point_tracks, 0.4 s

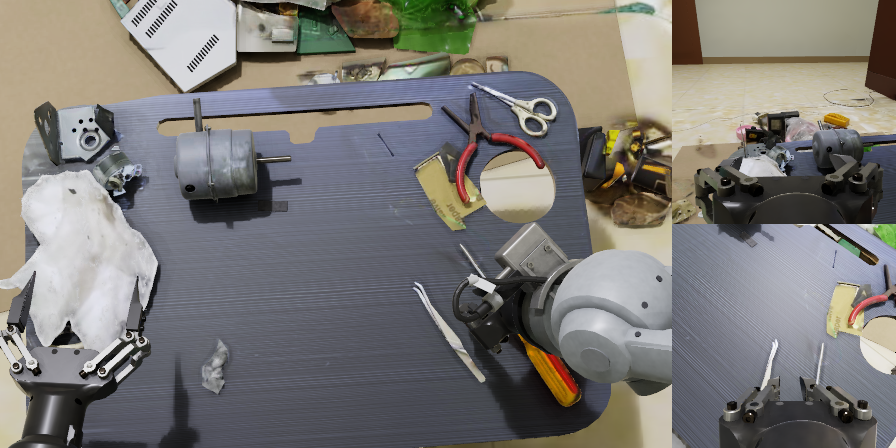R 135 77 1114, -26 3 96, 70 -68 21, 22. L -237 52 1048, 6 -84 54, 100 5 -4, 97. Camera 1137, 0 -27 -96
0: (520.8, 306.3, 0.998)
1: (456.2, 315.6, 1.110)
2: (484.3, 286.6, 1.118)
10: (60.2, 395.9, 0.983)
11: (146.7, 282.1, 1.045)
12: (24.7, 275.7, 1.050)

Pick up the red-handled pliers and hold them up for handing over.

0: (557.3, 236.1, 1.000)
1: (483.0, 258.8, 1.107)
2: (504.6, 225.1, 1.117)
